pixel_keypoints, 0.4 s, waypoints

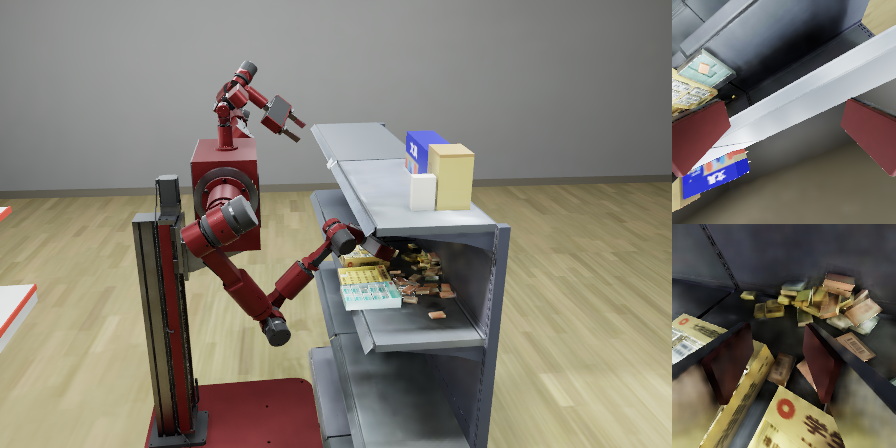R 174 84 1927, 64 26 72, 59 43 -68, 39. L -143 -357 2282, 76 56 33, 17 -66 73, 92. Camera 818, 0 -94 -34

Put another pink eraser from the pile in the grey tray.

R540561423564568417574577416 L439333501466350501460373501
